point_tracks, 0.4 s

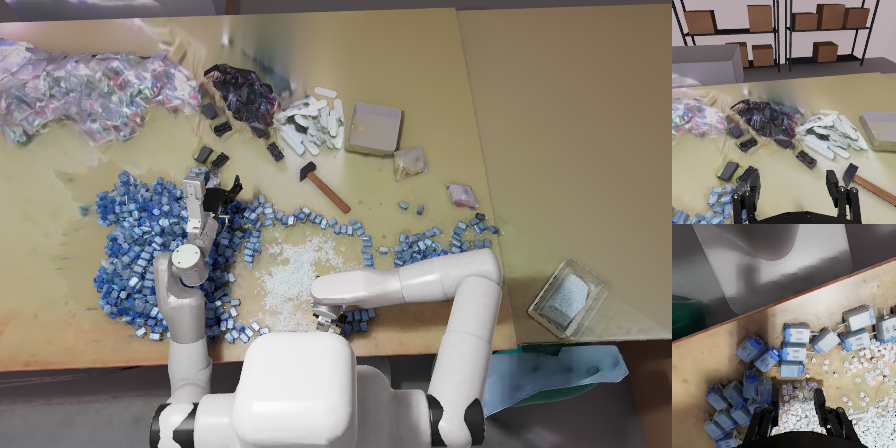R -16 261 1244, -1 40 92, -95 -29 12, 36. L -287 -111 1153, 11 -79 60, 99 9 -7, 70. Camera 1291, 0 -38 -93
0: (330.1, 310.1, 1.134)
1: (340.0, 323.5, 1.241)
2: (320.5, 317.1, 1.247)
10: (208.4, 217.4, 1.081)
11: (239.2, 181.5, 1.150)
12: (204.3, 178.6, 1.157)

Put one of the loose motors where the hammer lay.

0: (328.1, 311.7, 1.150)
1: (338.2, 324.2, 1.258)
2: (318.9, 319.3, 1.263)
